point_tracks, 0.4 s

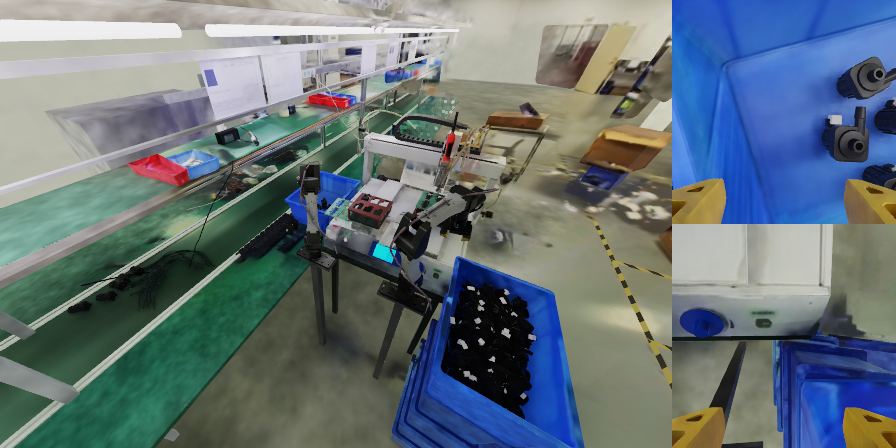R 495 52 964, 25 61 75, 87 21 -45, 53. L -181 -188 1494, -26 43 86, 70 -53 48, 53. Camera 1052, 0 -77 -64
0: (458.7, 218.6, 0.874)
1: (444.9, 234.5, 0.981)
2: (464.0, 238.6, 0.948)
10: (311.3, 184.3, 1.391)
11: (312.3, 192.5, 1.512)
12: (303.9, 197.7, 1.477)

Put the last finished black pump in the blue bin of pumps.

0: (444.3, 211.7, 0.917)
1: (432.5, 225.1, 1.030)
2: (449.6, 229.7, 0.998)
10: (306.7, 186.1, 1.367)
11: (308.1, 194.3, 1.488)
12: (299.5, 199.8, 1.453)
